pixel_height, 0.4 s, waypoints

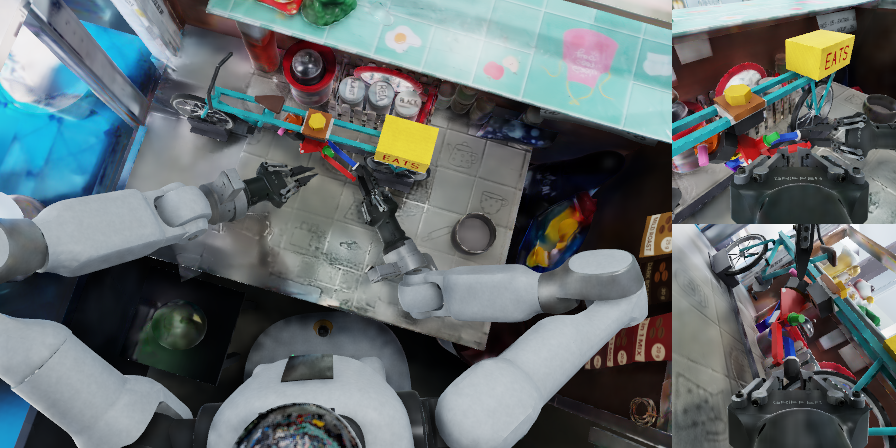R 60 1102 312, -40 5 91, 44 -87 24, 20. L -46 1026 291, 74 54 40, 48 0 -88, 13. Camera 1182, 0 98 18, 100 0 0

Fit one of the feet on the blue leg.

R361172082500497499486 L313172156500500500501
